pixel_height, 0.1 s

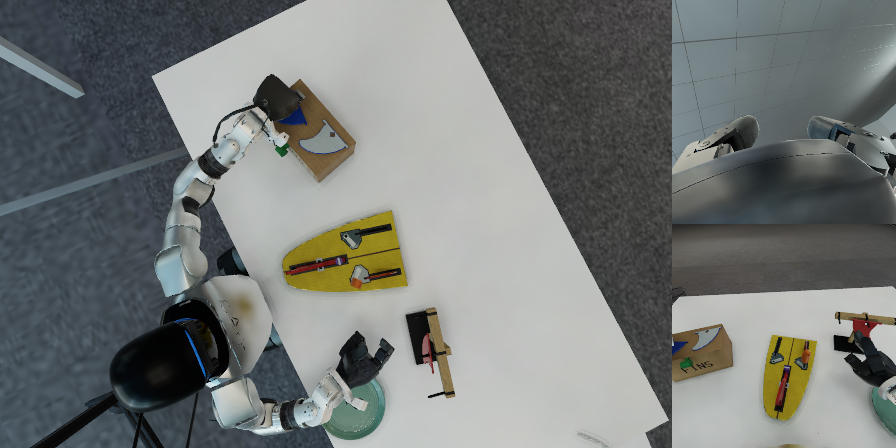R 80 847 -217, 28 -72 63, 85 49 18, 39, tips -25 58 122, -25 111 123, -53 48 55. L -123 923 311, 4 100 7, 83 -7 55, 1, tips 21 77 117, 25 96 115, 58 47 55. Camera 1049, 0 100 4, 100 0 0

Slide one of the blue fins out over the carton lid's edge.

R374345203500500500497t500500500 L280113118495523501504t500500500i500500500
